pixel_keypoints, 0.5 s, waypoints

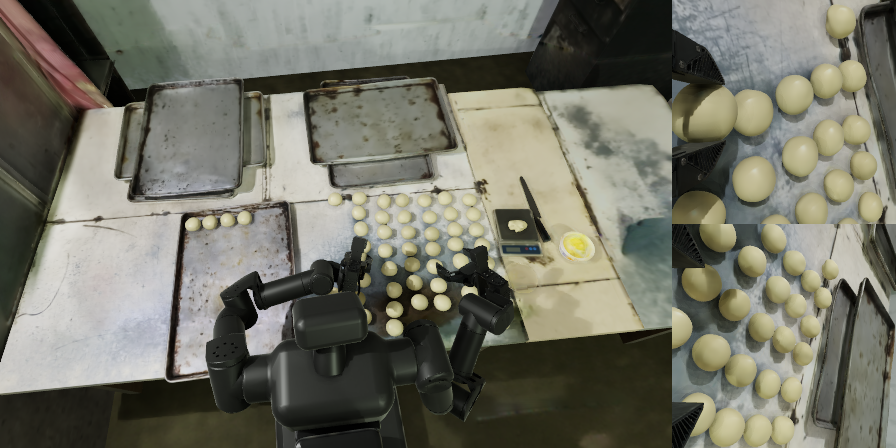R 394 109 1312, -38 -36 85, 88 -42 21, 108. L 88 121 1394, 19 -24 95, 97 22 -14, 53. Camera 1347, -1 -48 -88

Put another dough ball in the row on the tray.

L514560500527546500511541499
